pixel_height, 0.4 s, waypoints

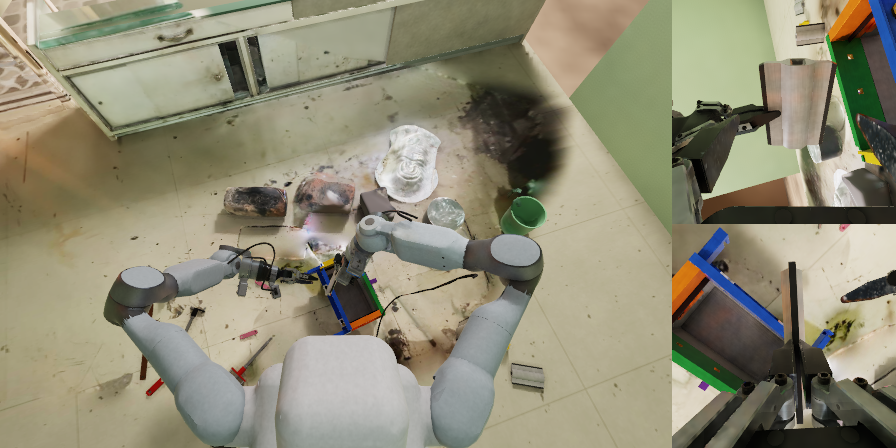R 23 1196 340, -32 94 -13, -90 -25 37, 5. L -52 1206 326, 96 24 -11, -23 96 13, 89. Camera 1509, 2 91 41, 100 -2 0

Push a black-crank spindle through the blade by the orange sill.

R337277313500501500495 L314281302500500501501
